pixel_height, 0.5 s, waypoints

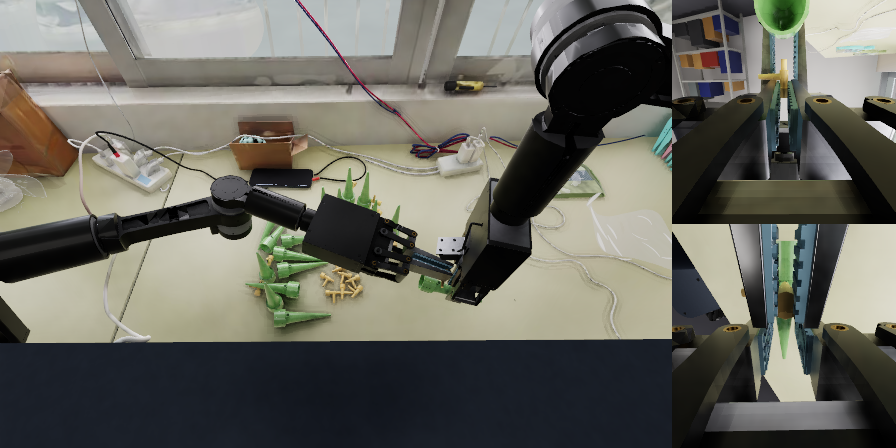R 195 446 183, 7 100 0, 31 -2 95, 18. L 157 399 194, 94 14 -32, 33 -3 94, 5. Base. Head 0 56. Camera 543, 0 82 57, 100 0 0

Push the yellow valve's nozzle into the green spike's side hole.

R456289097500500500487 L439272133500500500497 B500500500 E500500
